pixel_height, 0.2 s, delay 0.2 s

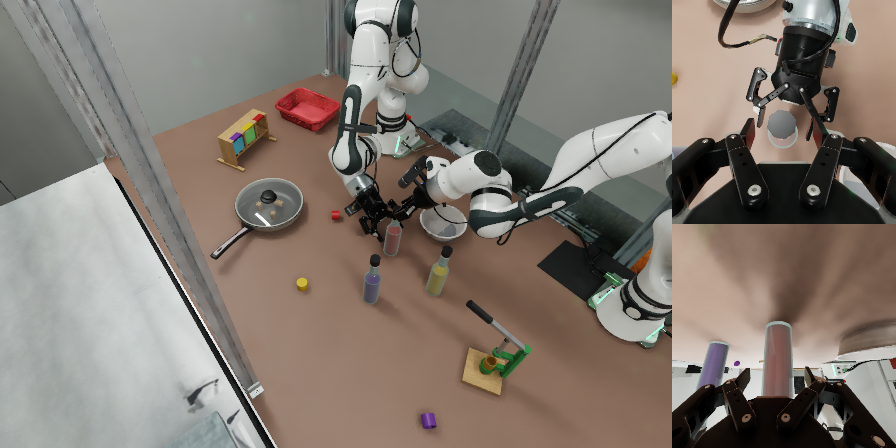R 188 1018 819, 53 49 -69, 79 0 61, 88. L 194 891 817, -46 82 34, 60 0 80, 65. Camera 1100, 0 76 65, 100 0 0

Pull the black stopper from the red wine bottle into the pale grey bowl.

R393236082500500501442 L398211206501501500440
